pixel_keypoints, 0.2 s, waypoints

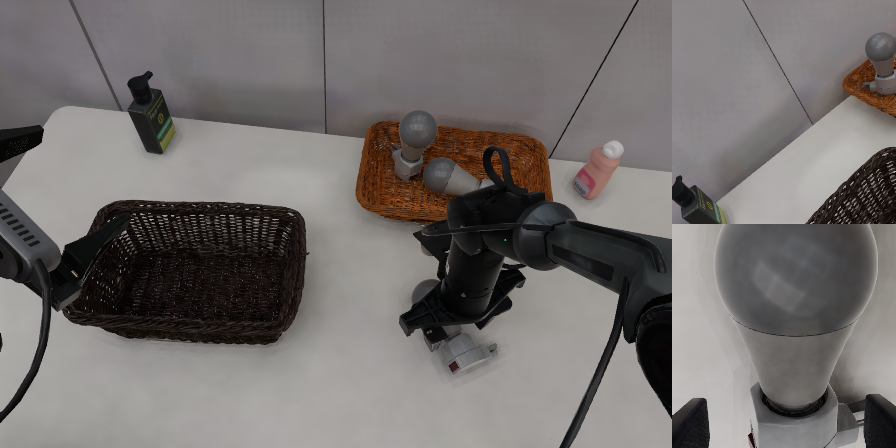R 156 138 658, 4 66 75, 91 -33 24, 66. L -227 -36 434, 49 -51 71, 70 71 3, 100. Camera 675, 0 -56 -83

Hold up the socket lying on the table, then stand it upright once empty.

R634590512593682514645648511 L115554499288511500190364500
